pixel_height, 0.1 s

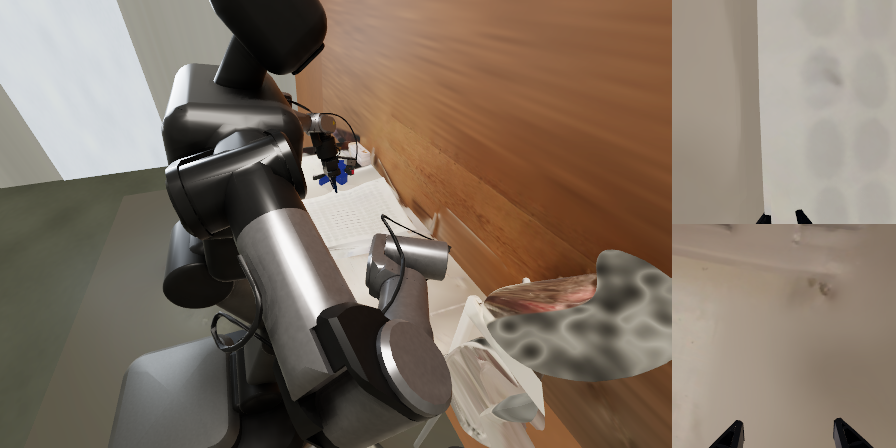R 143 614 467, 11 91 41, 49 31 -81, 38. L -6 722 1127, 23 95 -19, 29 -25 -93, 9. Camera 752, 0 63 78, 100 0 0

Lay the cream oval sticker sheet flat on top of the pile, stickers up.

R394297138500500500501 L336190029500500500491
